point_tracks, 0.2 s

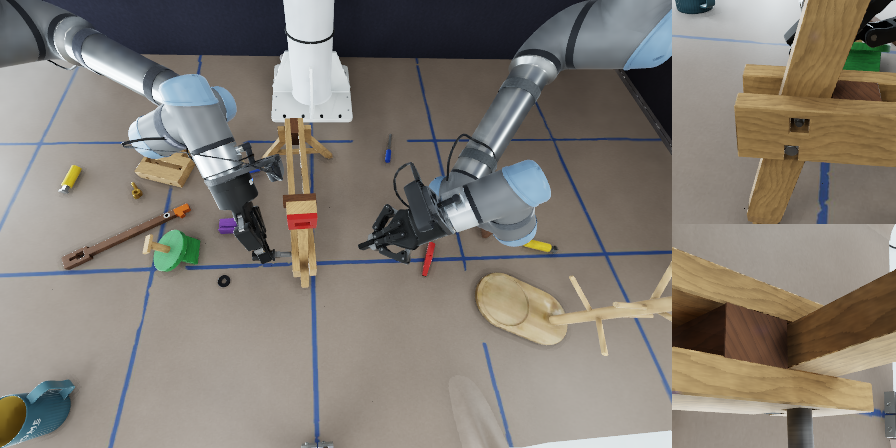R -141 60 558, 31 88 37, 12 35 -93, 19. L 61 46 592, -81 37 45, -19 -90 40, 0. Camera 703, 5 -41 -91
0: (238.7, 199.4, 0.514)
1: (266.0, 250.1, 0.576)
2: (263.9, 258.9, 0.540)
10: (418.9, 224.8, 0.538)
11: (364.0, 241.4, 0.596)
12: (366.2, 250.3, 0.588)

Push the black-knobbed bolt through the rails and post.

0: (248.0, 198.8, 0.516)
1: (274.1, 251.2, 0.570)
2: (273.4, 255.7, 0.551)
10: (418.8, 224.8, 0.538)
11: (363.9, 241.4, 0.596)
12: (366.0, 250.3, 0.588)
